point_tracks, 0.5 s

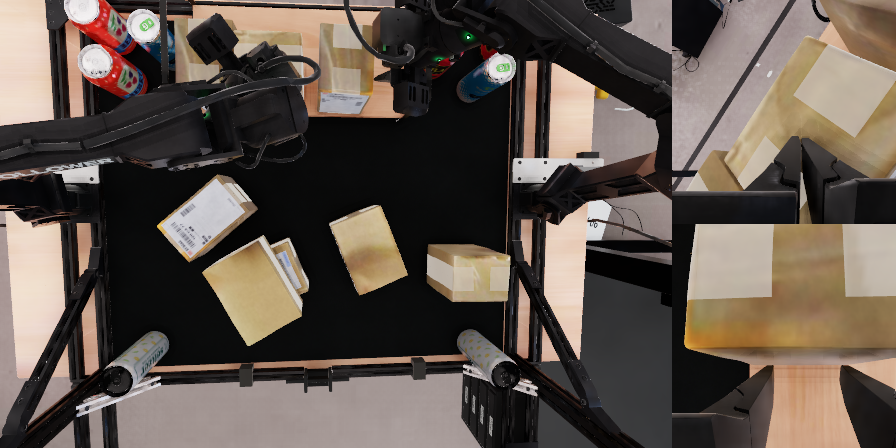R 70 -255 578, -57 -5 82, 1 -100 -6, 35. L -108 -240 533, 16 -77 62, 50 60 62, 0. Camera 751, 7 8 -99
0: (439.6, 37.8, 0.480)
1: (379.4, 83.0, 0.580)
2: (380.0, 48.1, 0.577)
10: (236.5, 108.4, 0.459)
11: (267.4, 68.4, 0.539)
12: (259.0, 56.5, 0.527)

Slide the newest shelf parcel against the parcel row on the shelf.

0: (418.0, 35.4, 0.477)
1: (361.3, 81.4, 0.577)
2: (361.8, 46.4, 0.574)
10: (237.4, 108.1, 0.461)
11: (267.2, 70.1, 0.544)
12: (259.2, 58.1, 0.532)
